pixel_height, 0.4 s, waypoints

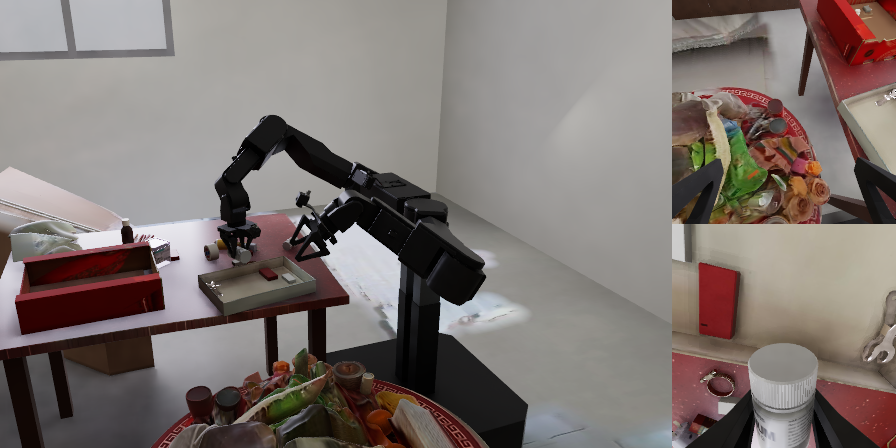R -297 704 1670, 2 100 -3, -72 -1 -70, 40. L -93 547 1322, -78 61 -15, -19 0 98, 99. Base. Camera 803, 0 34 94, 100 0 0

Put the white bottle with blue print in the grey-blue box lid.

R262261096501524503460 L297249256500500500500
